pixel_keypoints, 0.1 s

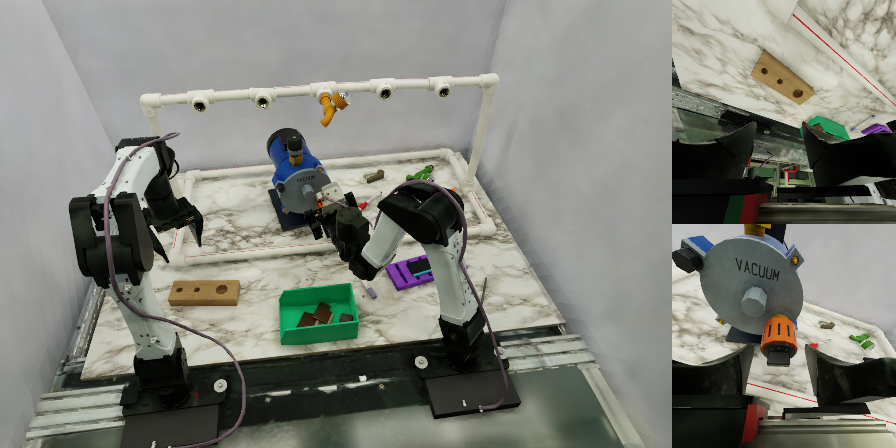R -17 -36 1136, -33 -66 68, 91 -40 5, 78. L -355 53 975, -1 72 70, 78 -43 45, 72. Camera 886, 0 -72 -70

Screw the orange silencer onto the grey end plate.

R513537483479501483515478484 L332477500366520502326549498
